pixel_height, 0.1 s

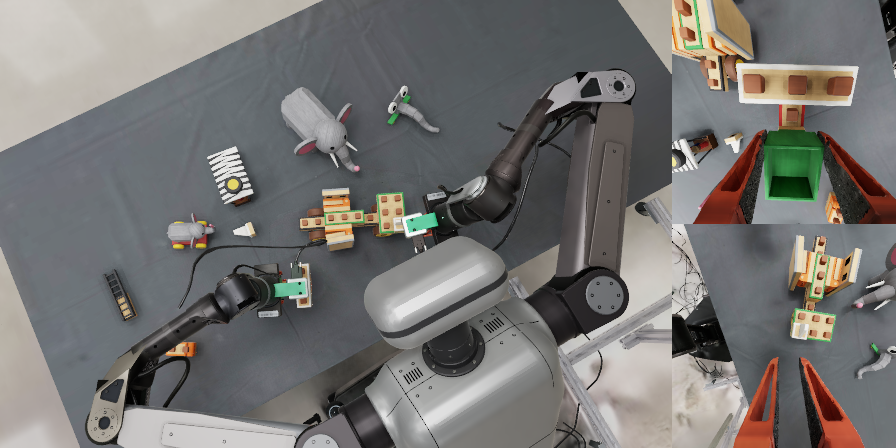R 186 1052 215, -33 94 -1, -23 -7 97, 21. L -132 1134 95, 21 97 14, 9 12 -99, 52. Camera 1281, 0 98 21, 100 0 0

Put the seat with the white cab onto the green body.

R426227229500500500499 L282282154500503500488
